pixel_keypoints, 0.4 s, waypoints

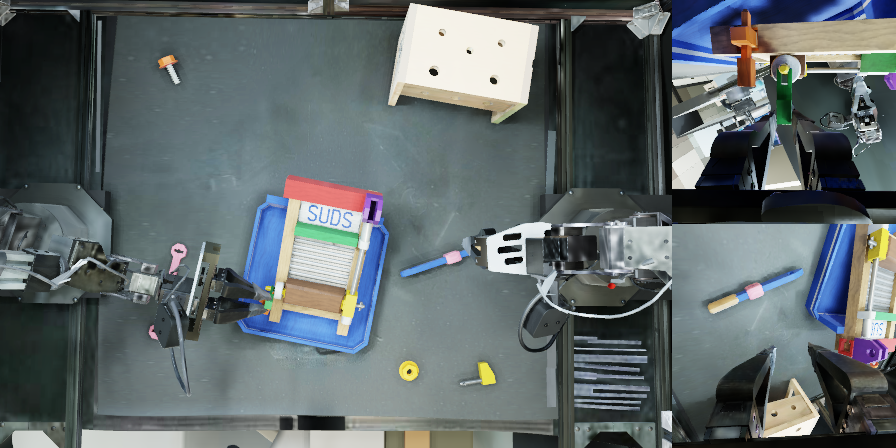R 209 27 705, -40 3 91, -91 5 -40, 32. L -113 121 732, 94 24 22, 31 -89 -33, 13. Camera 859, 2 -5 -100

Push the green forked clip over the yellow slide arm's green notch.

R705528500653526499627529501 L347592499428609501424625496
